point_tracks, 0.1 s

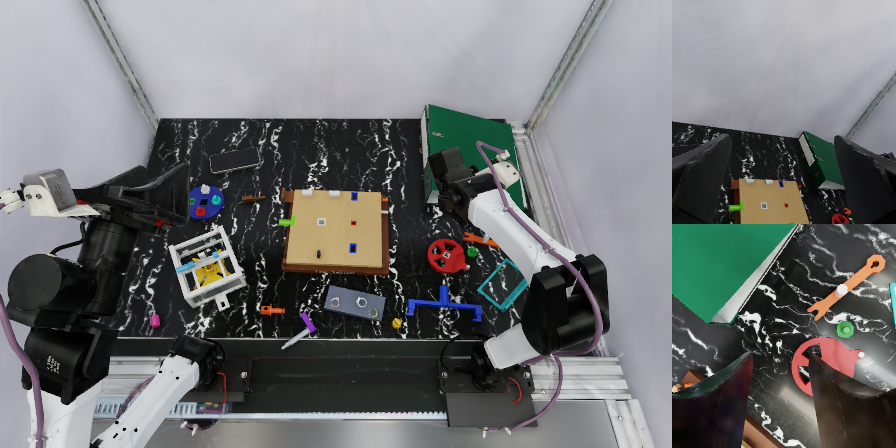R 296 -40 958, 52 -9 85, 57 78 -26, 46. L -246 -72 570, 16 -96 24, 87 2 -50, 86. Camera 968, -1 -51 -86
0: (449.2, 210.0, 0.856)
1: (454.7, 196.0, 0.967)
2: (473.3, 218.0, 0.949)
10: (132.9, 257.0, 0.541)
11: (183.8, 170.2, 0.544)
12: (133.1, 173.3, 0.596)

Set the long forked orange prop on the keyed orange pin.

0: (443.1, 220.1, 0.898)
1: (460.4, 204.1, 0.995)
2: (477.1, 225.6, 0.972)
